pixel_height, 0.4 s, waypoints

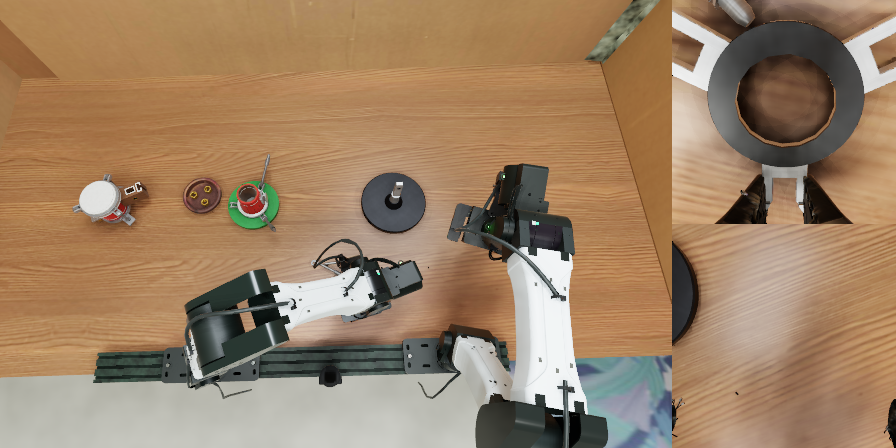R 278 732 227, 10 95 30, 95 0 -31, 96. L 44 889 109, -2 100 0, 95 2 30, 19. Camera 907, -1 95 32, 100 1 0

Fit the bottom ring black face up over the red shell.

R484233175500500500500 L358291096503496494481
